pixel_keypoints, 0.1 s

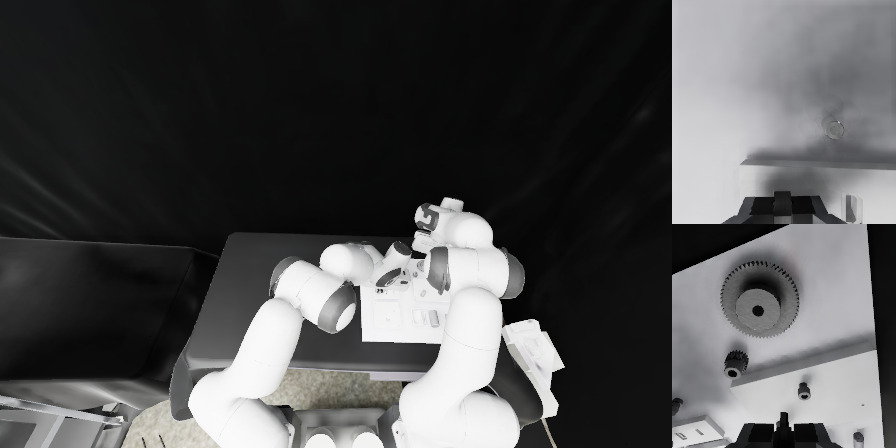R 414 165 1171, -19 93 32, 94 27 -23, 10. L 186 283 1162, -18 70 70, 98 15 10, 8. Camera 1089, 1 -66 -75

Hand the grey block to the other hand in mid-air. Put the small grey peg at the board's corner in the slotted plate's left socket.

R604519500593556499597558501 L547578497544599501541599503
